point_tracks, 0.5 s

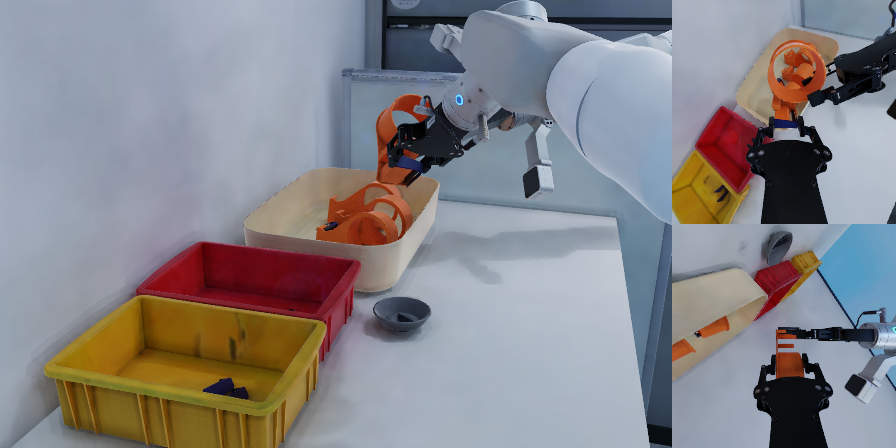R 135 -118 1024, -83 35 -42, 32 -31 -89, 48. L 101 -86 964, -35 36 86, 94 13 33, 40. Camera 453, 0 -94 -35
0: (493.6, 116.4, 1.075)
1: (420.7, 150.6, 1.055)
2: (441.7, 130.7, 0.994)
10: (456.2, 115.3, 0.860)
11: (431.7, 162.9, 0.973)
12: (391.1, 155.5, 0.954)

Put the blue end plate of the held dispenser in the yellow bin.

0: (494.0, 116.0, 1.073)
1: (427.6, 143.9, 1.033)
2: (435.1, 136.8, 1.011)
10: (469.6, 102.3, 0.831)
11: (429.0, 150.4, 0.938)
12: (415.2, 147.8, 0.931)
